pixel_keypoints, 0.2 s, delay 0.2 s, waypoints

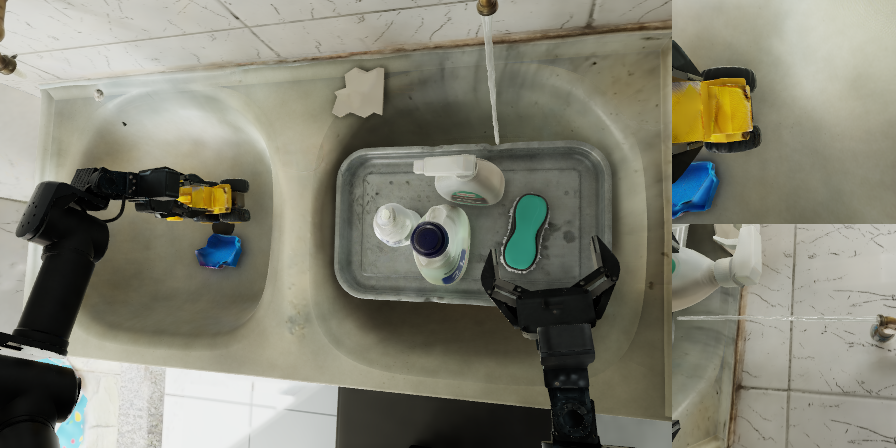R 248 13 661, -3 -93 36, 94 -14 -30, 107. L -270 -52 1075, 64 8 76, -5 100 -7, 42. Camera 1077, -32 -10 -94

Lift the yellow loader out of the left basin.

L301452477358471480358456478
